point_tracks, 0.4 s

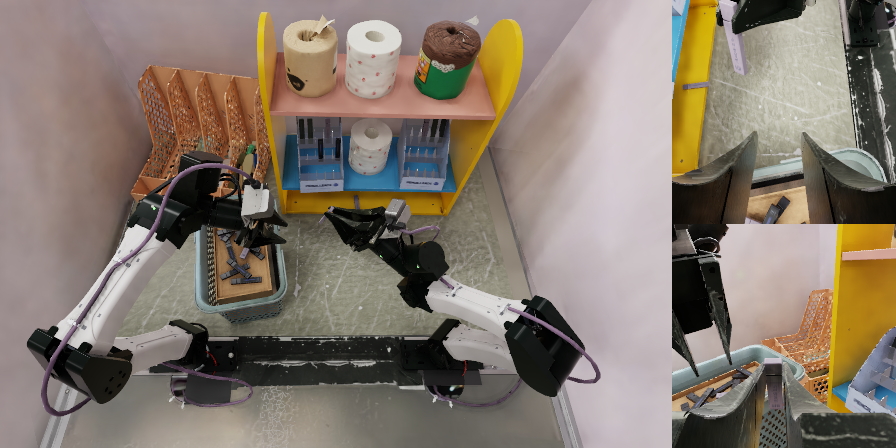R -5 -24 746, -75 -63 -19, 48 -73 49, 12. L -110 15 746, 91 18 37, -1 91 -40, 35. Camera 951, 3 -51 -86
0: (376.2, 248.3, 0.769)
1: (329.5, 218.1, 0.738)
2: (337.1, 206.8, 0.754)
10: (222.2, 220.6, 0.702)
11: (281.3, 243.5, 0.735)
12: (283.2, 219.0, 0.757)

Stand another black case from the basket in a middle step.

0: (369.9, 227.9, 0.779)
1: (334.1, 184.5, 0.761)
2: (340.7, 179.6, 0.769)
10: (217.0, 216.6, 0.695)
11: (271.0, 242.9, 0.757)
12: (274.0, 217.8, 0.773)
